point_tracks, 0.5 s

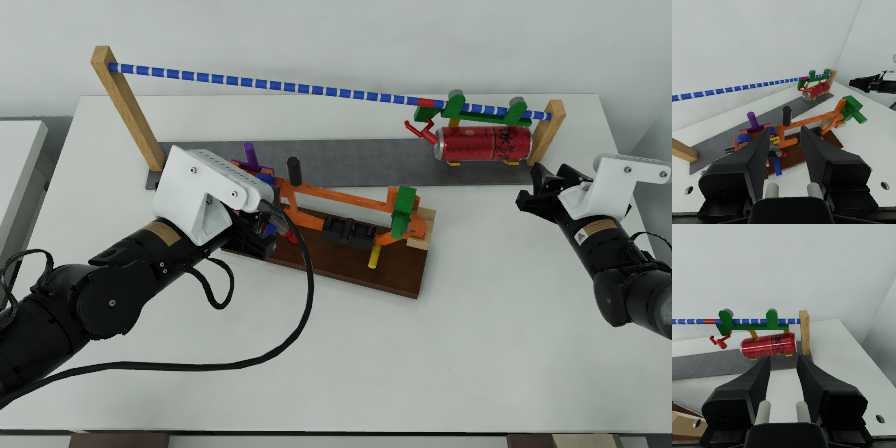R 295 -68 685, -6 -64 77, 99 8 14, 31. L -92 -40 565, 49 -46 74, 84 47 -27, 36. Camera 705, -1 -50 -87
0: (589.8, 231.5, 0.593)
1: (533.3, 173.1, 0.681)
2: (567.8, 176.7, 0.688)
10: (178.4, 240.6, 0.476)
11: (275.0, 200.4, 0.557)
12: (235.2, 178.2, 0.572)

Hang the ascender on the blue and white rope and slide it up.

0: (590.3, 231.4, 0.592)
1: (533.8, 173.1, 0.681)
2: (567.7, 176.6, 0.688)
10: (199.9, 230.9, 0.496)
11: (291.0, 197.4, 0.579)
12: (252.1, 175.6, 0.595)
